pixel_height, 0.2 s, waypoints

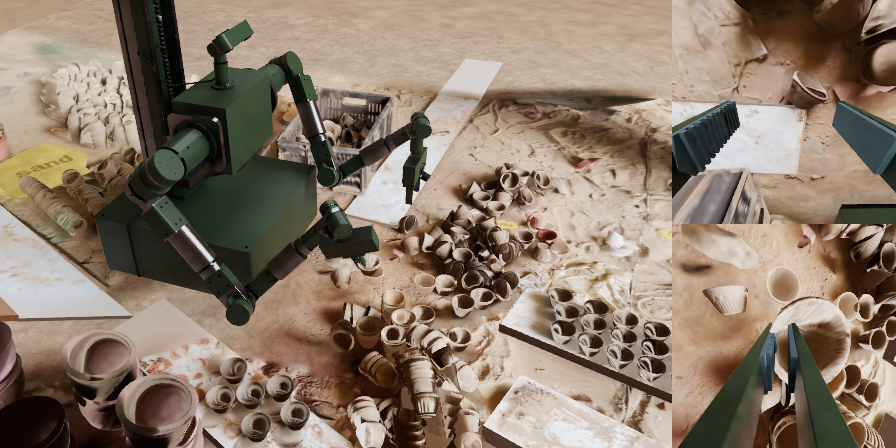R 73 1147 1473, 32 89 34, 95 -29 -14, 9. L 267 1166 1888, 0 100 0, -37 0 -93, 86. Camera 1294, 0 56 83, 100 0 0

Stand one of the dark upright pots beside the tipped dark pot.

R341268127500497501491 L412194127
